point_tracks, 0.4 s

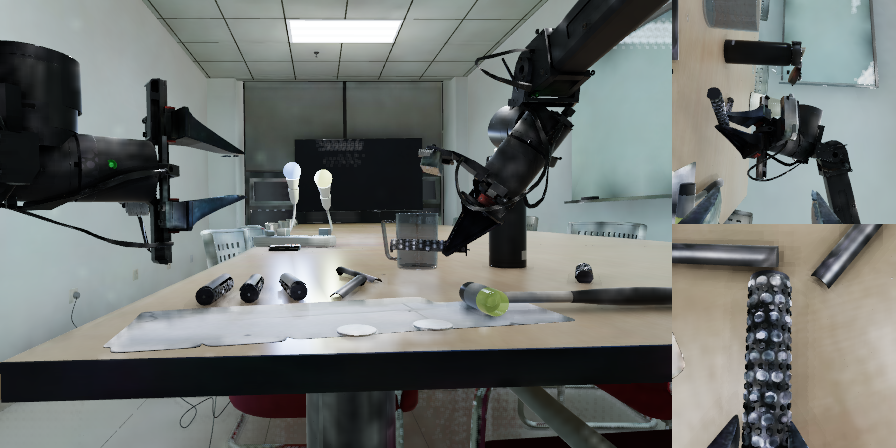R 154 27 561, -58 80 16, 30 2 96, 20. L -107 -51 455, 75 -3 66, -3 -100 -1, 41. Camera 97, -1 -100 -2
0: (513.5, 168.4, 0.542)
1: (453.8, 244.8, 0.542)
2: (454.8, 244.1, 0.581)
10: (108.9, 169.0, 0.376)
11: (233.2, 146.1, 0.454)
12: (235.0, 204.0, 0.455)

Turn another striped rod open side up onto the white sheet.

0: (509.9, 166.3, 0.526)
1: (434.7, 231.3, 0.530)
2: (437.8, 235.6, 0.547)
10: (121.4, 171.0, 0.382)
11: (242.0, 148.8, 0.461)
12: (243.4, 206.6, 0.461)
